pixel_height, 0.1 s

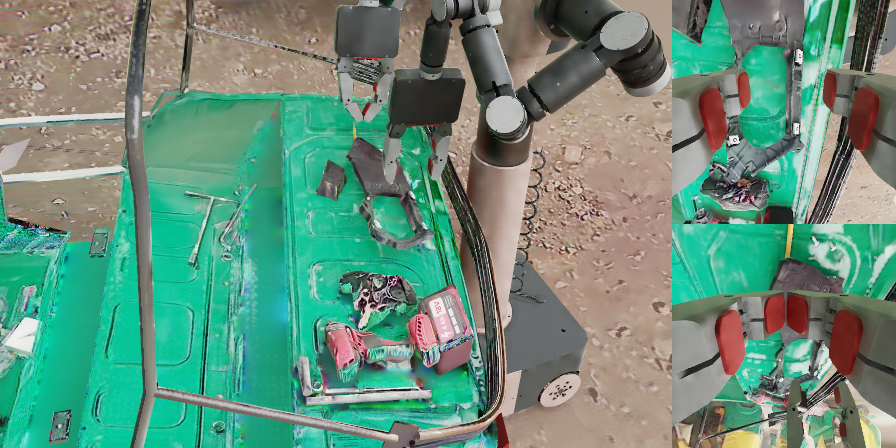R 61 1241 1806, -5 91 -42, 99 11 12, 8. L 165 1242 1606, -9 99 6, 99 8 13, 84. Camera 1344, 0 65 76, 100 0 0

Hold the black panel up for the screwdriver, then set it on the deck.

R361126087500499500499 L411180076500499498486
